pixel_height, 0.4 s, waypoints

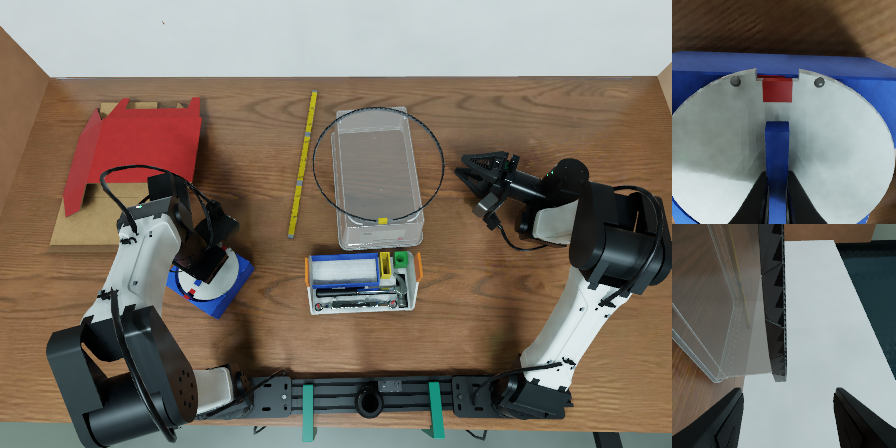R 251 707 408, -91 -1 41, 1 -100 1, 47. L -269 749 209, -3 100 0, 86 3 -51, 9. Camera 820, -2 93 37, 100 2 0

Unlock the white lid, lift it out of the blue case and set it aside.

R464164113501504500501 L212268059499497496491
